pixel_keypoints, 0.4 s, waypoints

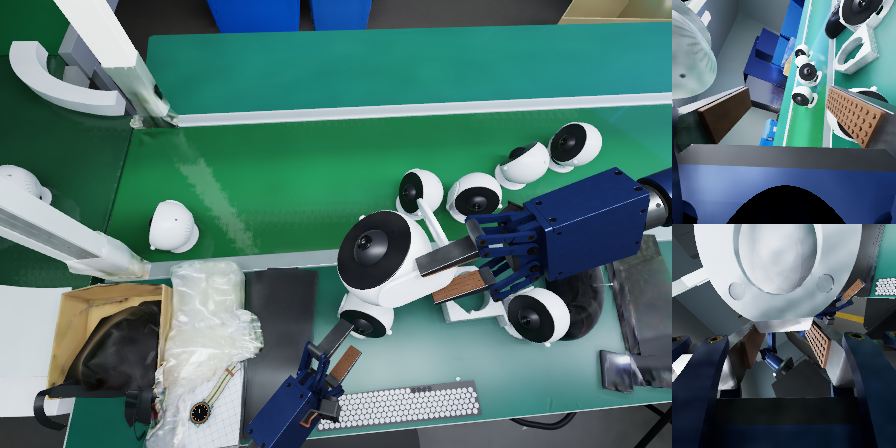R 104 57 349, -90 38 23, 44 65 63, 44. L 24 171 508, 62 -63 47, 19 70 69, 74. Camera 780, 1 -40 -92

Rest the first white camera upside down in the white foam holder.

R720518500598574541602589462 L472820484539757472514683552
